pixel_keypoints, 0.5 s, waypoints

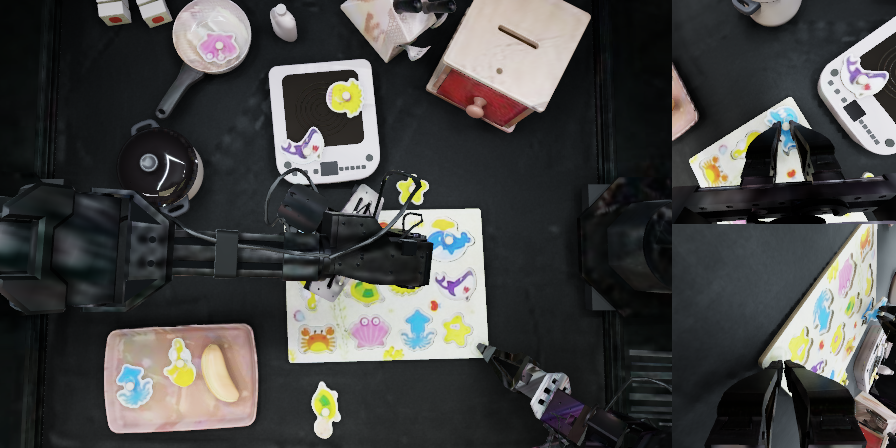R 217 184 647, -64 -35 69, -55 -41 -72, 0. L -35 14 639, -56 -13 82, 44 -88 16, 9. Camera 677, 2 -7 -100

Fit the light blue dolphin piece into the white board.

R729759510651685512647680513 L528537497482506497475524500
